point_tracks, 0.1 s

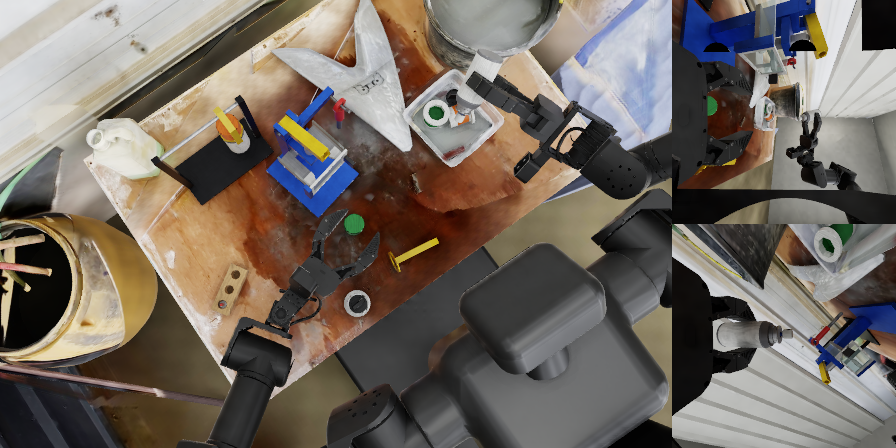R 256 -273 968, -85 -52 -4, -27 51 -82, 50. L 52 -2 1078, 60 -75 27, 79 60 -8, 74. Camera 1210, 0 -12 -99
0: (529.3, 110.3, 0.973)
1: (475.9, 70.6, 0.997)
2: (474.0, 81.0, 0.940)
10: (326.1, 268.5, 1.045)
11: (379.8, 237.0, 1.074)
12: (343.3, 209.4, 1.082)

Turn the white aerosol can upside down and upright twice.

0: (529.7, 111.7, 0.977)
1: (476.7, 73.9, 0.982)
2: (474.0, 80.4, 0.963)
10: (326.1, 268.5, 1.045)
11: (380.0, 237.2, 1.074)
12: (343.1, 209.1, 1.082)
